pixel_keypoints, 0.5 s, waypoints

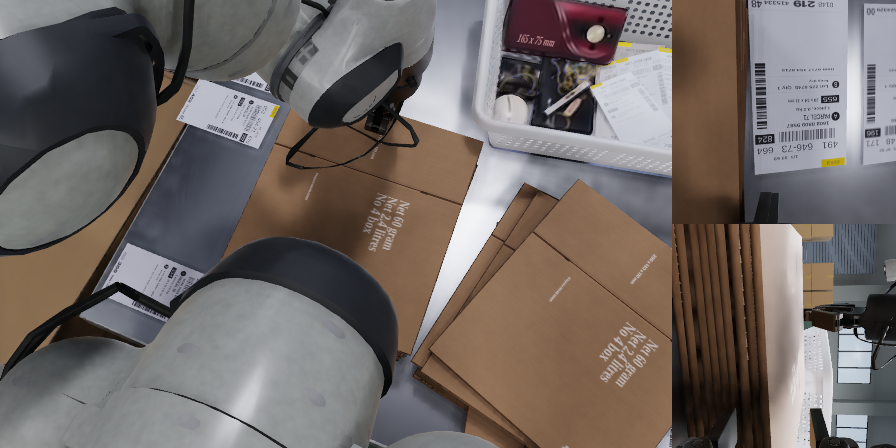R -41 132 796, 47 -79 40, 3 -44 -90, 45. L 77 -161 917, 10 16 98, 35 -93 11, 0. Camera 852, -1 -38 -92

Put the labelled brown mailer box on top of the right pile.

R413803501465677499465655504 L555273496560309497554334497
